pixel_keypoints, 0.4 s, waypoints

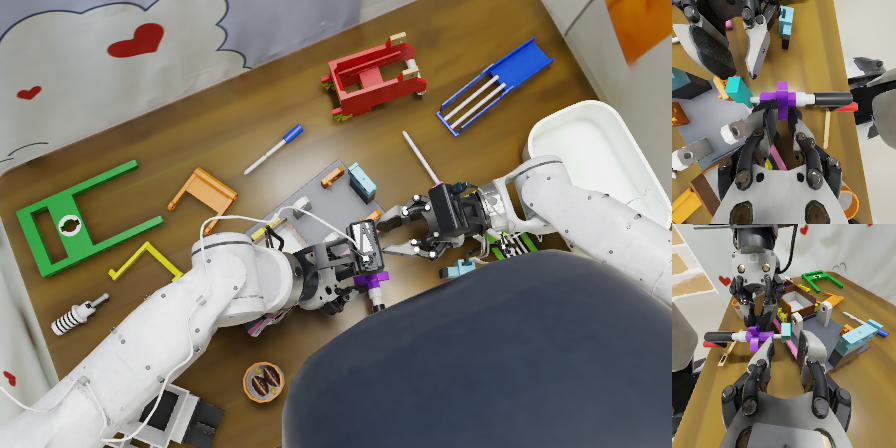R 72 21 942, -96 26 6, -23 -93 30, 32. L 30 85 941, 66 7 75, 22 93 -28, 13. Camera 1030, 0 -21 -98

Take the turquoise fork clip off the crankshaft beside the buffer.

R615494502541547503533503501 L464585500521595502518575498
